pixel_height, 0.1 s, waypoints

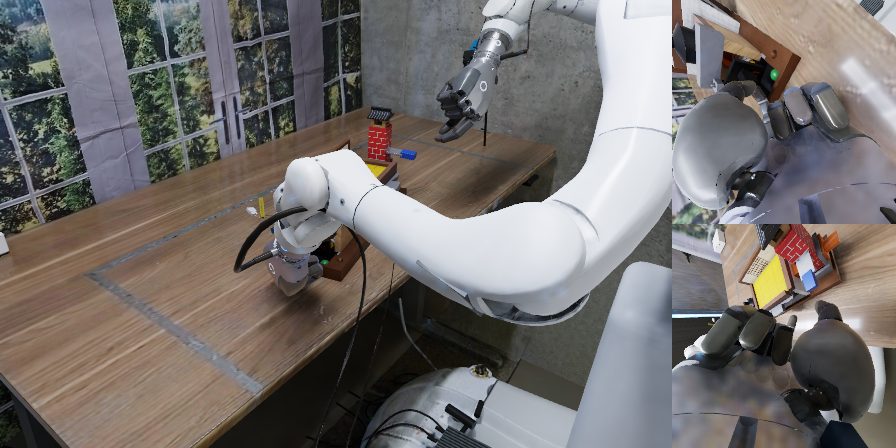R 226 363 1088, -66 69 28, 37 -2 93, 35, tips -71 -138 230, -68 -182 230, -38 -144 129, -10 -143 128, 2 -156 117. L -47 488 830, 53 29 80, -37 93 -9, 0, tips -54 160 214, -56 166 216, -30 148 125, -9 148 127, 6 160 114. Camera 550, 0 48 88, 100 0 0

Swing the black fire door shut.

R440133186499500500502t500499500i501501500m500500500 L317242062501493499500t500500500i500500500
